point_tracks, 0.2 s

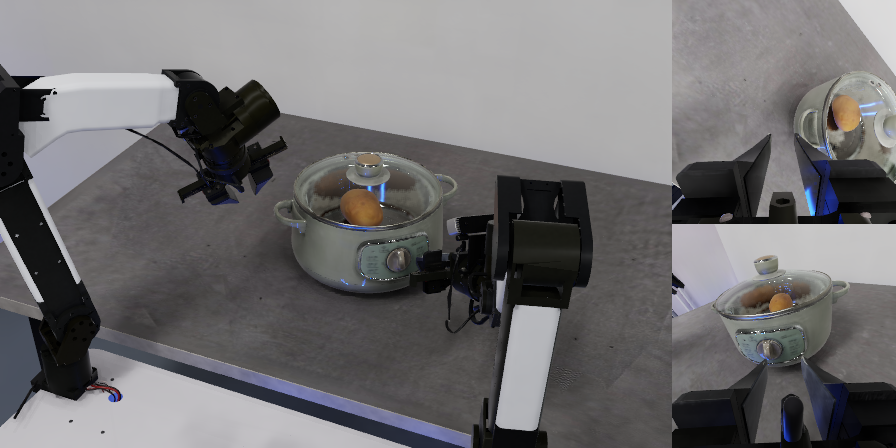R 141 54 1268, -45 -17 88, 89 -8 44, 37. L -137 -45 1298, 12 41 90, 89 -44 8, 27. Camera 847, 0 -84 -55
0: (481.2, 279.8, 1.163)
1: (415.7, 262.8, 1.255)
2: (448.3, 259.0, 1.280)
10: (225.8, 155.4, 1.189)
11: (258.8, 187.4, 1.300)
12: (230.7, 201.1, 1.296)

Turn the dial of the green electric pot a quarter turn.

0: (473.4, 283.2, 1.158)
1: (410.3, 265.1, 1.252)
2: (442.9, 259.2, 1.275)
10: (225.9, 155.3, 1.189)
11: (259.1, 187.3, 1.300)
12: (230.4, 201.2, 1.296)
